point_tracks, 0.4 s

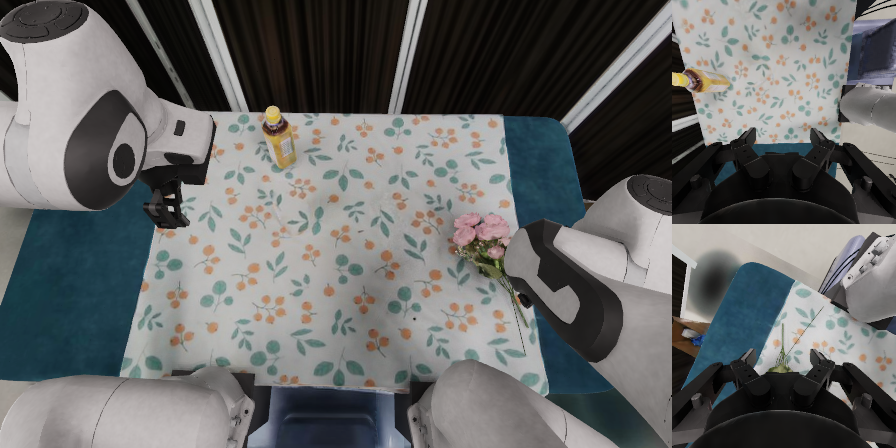R 400 130 710, 8 51 86, -90 41 -16, 85. L -242 -45 610, 0 38 92, -6 92 -38, 85. Camera 860, 0 -36 -93
0: (575.2, 266.7, 0.607)
1: (567.4, 280.5, 0.719)
2: (522.8, 304.3, 0.702)
10: (155.9, 156.6, 0.499)
11: (181.6, 226.4, 0.590)
12: (194.9, 169.1, 0.630)

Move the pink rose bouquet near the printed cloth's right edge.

done
